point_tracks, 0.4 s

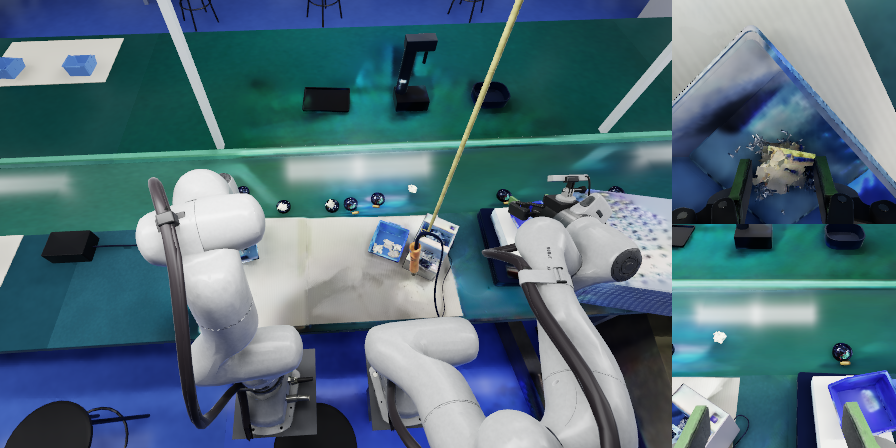R 520 -69 964, -6 -43 90, 100 -6 4, 86. L -351 71 1303, -3 59 81, -90 -37 23, 43. Camera 1176, 0 -52 -85
0: (554.4, 216.8, 0.855)
1: (508.3, 200.0, 0.962)
2: (546.2, 197.7, 0.965)
10: (234.0, 224.1, 1.206)
11: (233.4, 240.1, 1.311)
12: (247.8, 246.6, 1.296)

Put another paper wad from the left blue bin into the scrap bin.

10: (234.1, 224.1, 1.207)
11: (233.8, 240.2, 1.311)
12: (247.3, 246.3, 1.298)
